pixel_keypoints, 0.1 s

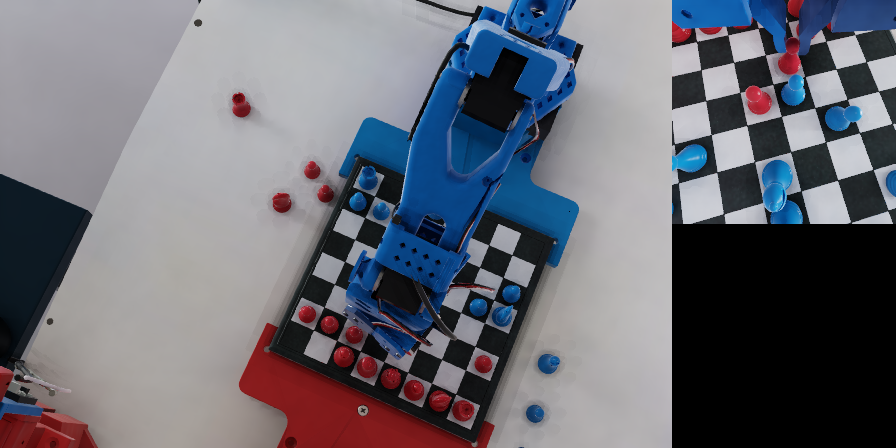R 49 85 685, 0 27 96, -75 -64 18, 4. Camera 725, 0 -26 -97

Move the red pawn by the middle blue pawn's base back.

R570616480569665485550641483
